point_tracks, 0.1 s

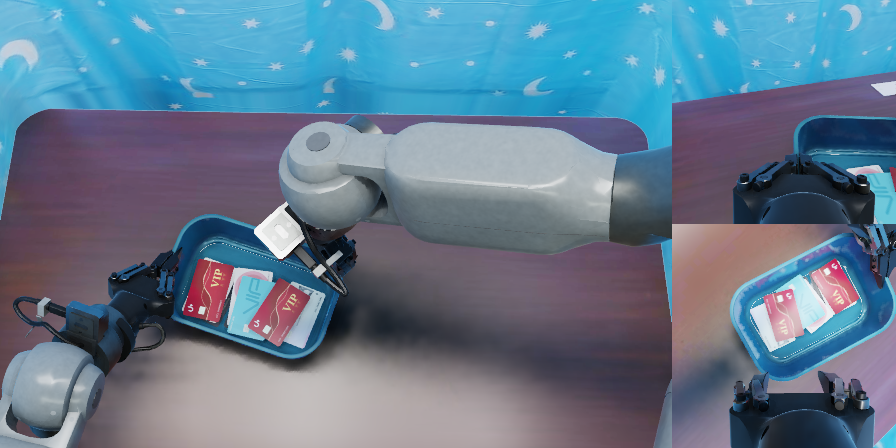R -27 36 994, -7 28 96, -70 -70 15, 64. L -221 39 1063, 30 -52 80, 94 30 -16, 4. Camera 1078, 0 -34 -94
0: (319.2, 226.5, 0.879)
1: (337.6, 274.4, 0.988)
2: (293.0, 229.3, 1.001)
10: (134.5, 303.7, 0.968)
11: (186.1, 254.2, 1.061)
12: (170.5, 249.0, 1.065)

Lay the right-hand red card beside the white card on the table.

0: (292.4, 263.2, 0.861)
1: (318.1, 303.5, 0.972)
2: (265.2, 265.1, 0.981)
10: (134.4, 303.7, 0.968)
11: (184.7, 253.8, 1.062)
12: (171.8, 249.4, 1.065)
